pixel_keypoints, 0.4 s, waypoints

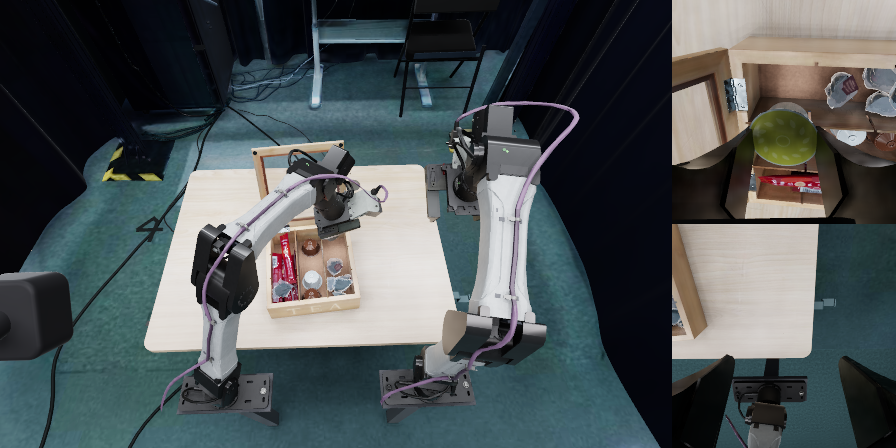R 242 -19 717, 1 14 99, 100 -2 -1, 86. L -10 11 899, 33 40 86, 13 88 -46, 48. Camera 884, -1 -56 -83

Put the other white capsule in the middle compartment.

R638468501589487501644485500 L455497491477541494474510490
